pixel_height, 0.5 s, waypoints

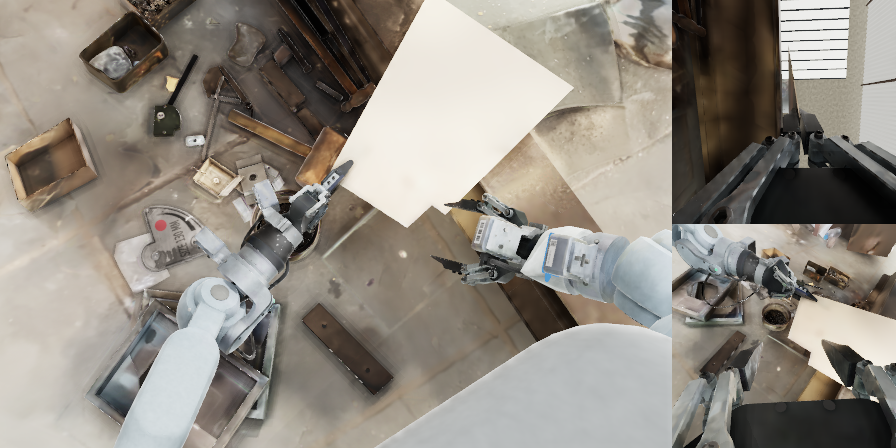R 144 892 259, -66 65 37, 26 -27 93, 71. L 18 962 382, 66 0 75, 0 -100 0, 3. Camera 1201, 0 96 29, 100 0 0

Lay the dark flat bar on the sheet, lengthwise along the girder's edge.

R413271289474508505502 L347177231499515500497
